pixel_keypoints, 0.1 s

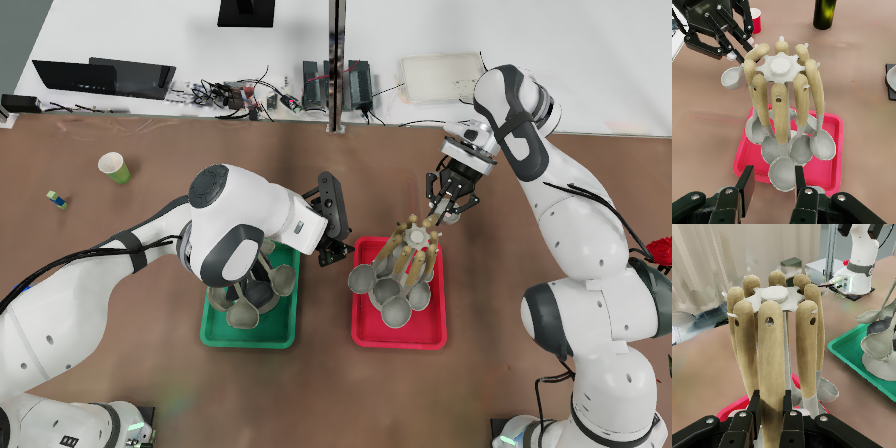R 226 -15 1007, -47 85 22, -81 -52 27, 21. L 21 33 888, 57 24 78, 15 91 -39, 37. Camera 1267, 2 -42 -91

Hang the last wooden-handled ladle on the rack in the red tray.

R626422500603494502593487498 L474503500513546499508503501
